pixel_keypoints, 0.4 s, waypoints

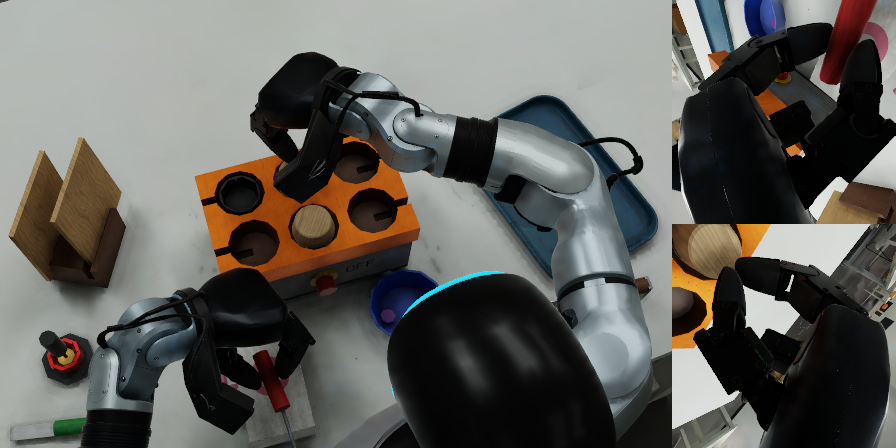R -40 -77 917, 7 44 89, -91 -35 24, 0, tips 14 85 126, 15 87 126, -36 41 63. L -71 155 872, 13 67 73, -93 34 -15, 16, tips 5 -77 128, 5 -96 128, -41 -45 60. Camera 950, 0 -43 -90

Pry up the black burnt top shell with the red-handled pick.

R450301500474406498448389502t500500500i500500500 L398614494415718500433706497
